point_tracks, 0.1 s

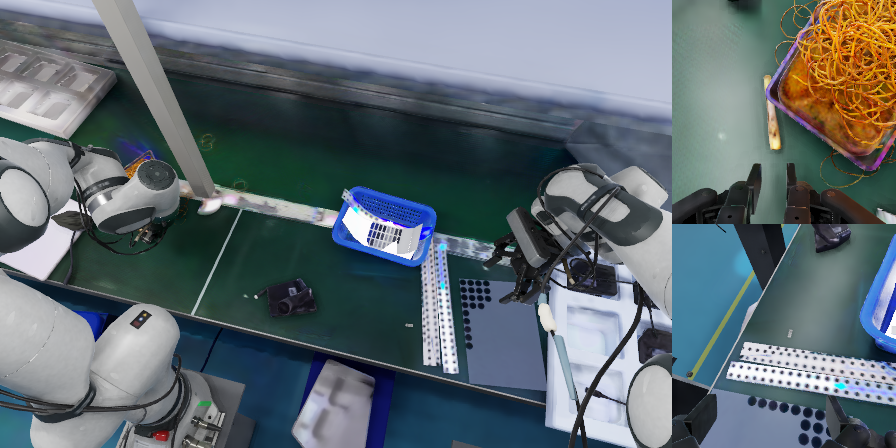R 341 131 937, -54 58 60, -13 -77 62, 89. L -470 17 1159, -34 32 88, 41 -80 44, 25. Camera 1076, 0 -48 -88
0: (538.9, 254.3, 0.865)
1: (502.6, 306.5, 0.903)
2: (484.4, 263.3, 0.971)
10: (160.0, 215.2, 1.053)
11: (165.9, 223.7, 1.169)
12: (156.2, 237.1, 1.149)

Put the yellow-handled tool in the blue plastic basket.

0: (542.4, 259.3, 0.870)
1: (499.7, 308.3, 0.899)
2: (484.5, 265.7, 0.971)
10: (159.9, 215.5, 1.058)
11: (165.7, 223.7, 1.174)
12: (156.0, 237.0, 1.155)
